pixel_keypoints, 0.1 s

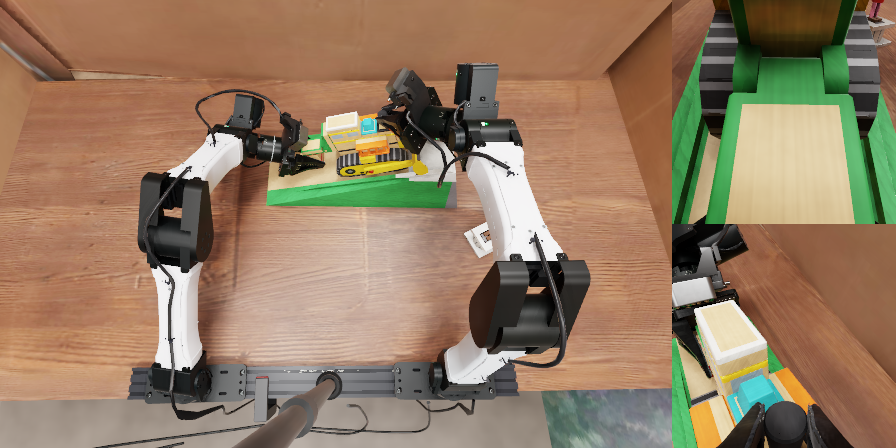R 92 -204 715, -70 -31 64, 50 -85 14, 18. L -36 -153 865, 96 12 26, -2 94 -35, 32. Camera 850, 0 -33 -95

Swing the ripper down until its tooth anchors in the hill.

R594357507537350509543337505 L431391506482418512483393509
